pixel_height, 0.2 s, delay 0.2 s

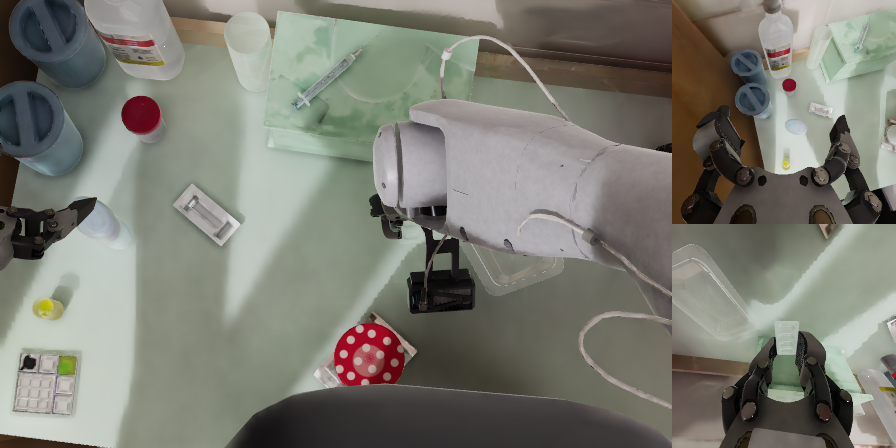R 86 950 195, 0 100 1, -100 0 -8, 27. L -301 805 207, 29 58 76, 93 3 -38, 121. Camera 1040, 0 98 19, 100 0 0

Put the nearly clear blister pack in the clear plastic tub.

R465223082499477500494
